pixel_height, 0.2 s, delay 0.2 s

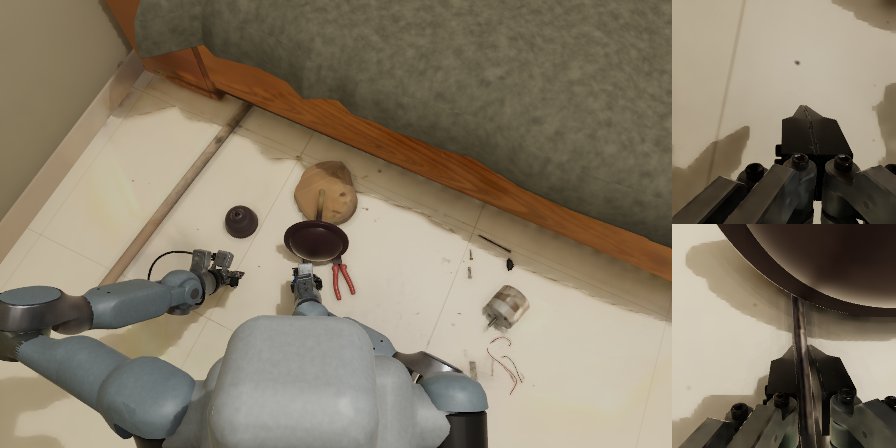R -93 1470 367, -10 77 63, 99 1 14, 9. L -275 1403 341, 33 88 34, 94 -25 -25, 0. Camera 1484, 0 94 33, 100 0 0

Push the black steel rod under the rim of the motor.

R307271013500500499491 L243274081500500500500
